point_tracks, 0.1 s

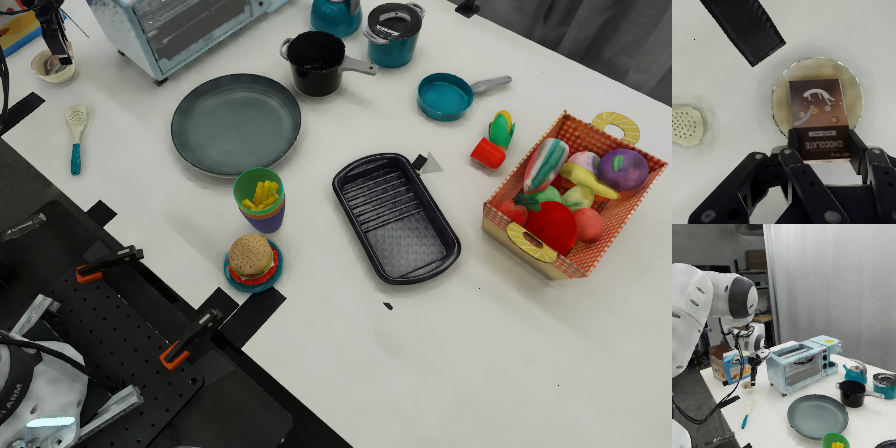R -561 -355 889, -20 50 84, -34 -84 42, 45. Camera 684, 0 -45 -89
0: (42.1, -2.9, 0.788)
1: (65.2, 62.8, 0.875)
2: (63.1, 41.6, 0.903)

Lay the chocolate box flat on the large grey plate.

0: (41.4, -3.0, 0.785)
1: (64.8, 63.0, 0.872)
2: (62.6, 41.7, 0.900)
